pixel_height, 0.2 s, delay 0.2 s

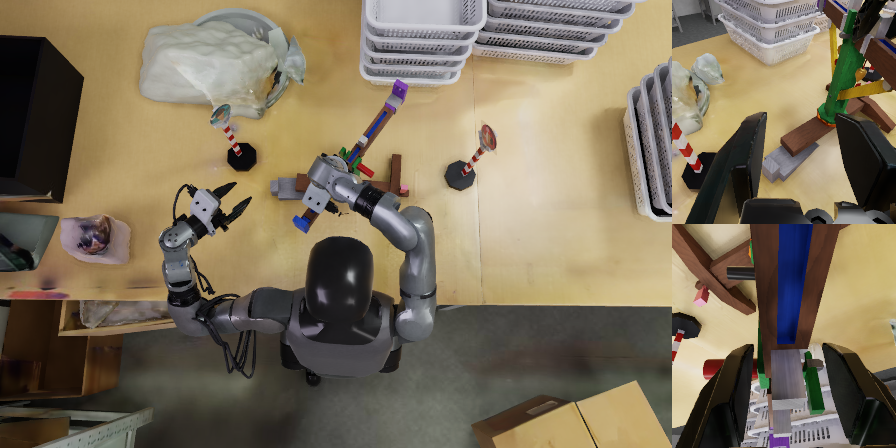R 10 1091 359, 17 93 32, -82 -4 57, 42. L -203 1071 302, 69 26 68, 71 -3 -71, 41. Camera 1340, 0 98 22, 100 0 0

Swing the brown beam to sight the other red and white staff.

R341172242499501498501 L238191275503497501501
